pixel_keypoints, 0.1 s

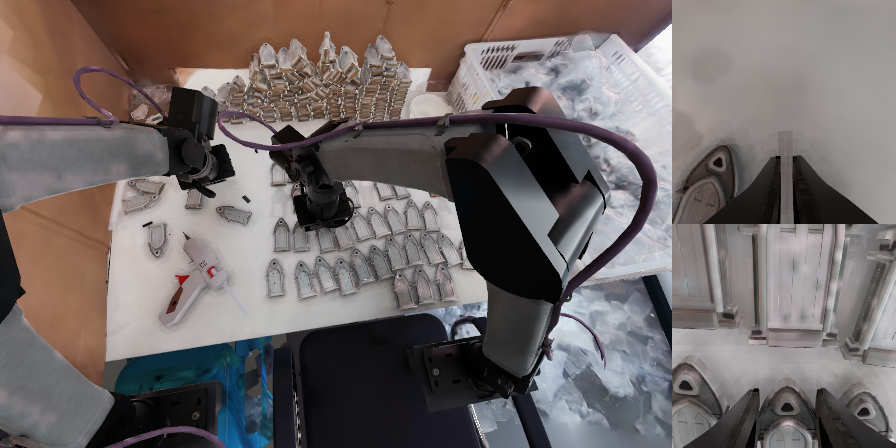R -31 2 583, -6 41 91, 97 -20 16, 29. L -276 -115 595, -24 -6 97, 92 -33 21, 6. Camera 548, 6 -41 -91

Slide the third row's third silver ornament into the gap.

R489466492479510494498503493 L366421519382430514374433516
